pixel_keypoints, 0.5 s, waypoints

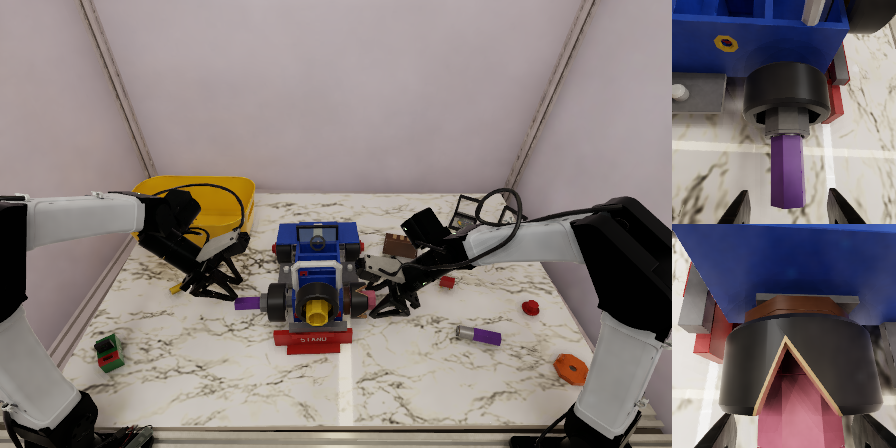R 80 164 715, -72 55 41, -4 -63 77, 66. L -211 129 684, 70 60 38, 4 50 -87, 47. Camera 647, 1 -76 -65

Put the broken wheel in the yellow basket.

R583572501538621533537604473 L348544500395612496402577504
